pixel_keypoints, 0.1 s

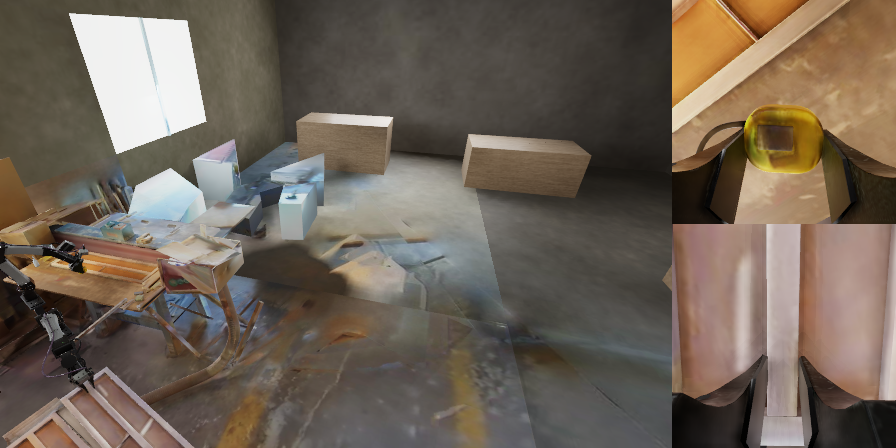R -1215 814 1627, 54 84 9, -53 42 -74, 24. L -1832 328 2375, 45 52 73, 63 40 -67, 58. Camera 1556, 0 -87 -50

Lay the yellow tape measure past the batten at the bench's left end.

R241724500258749499252756506 L227556503245569509243564501
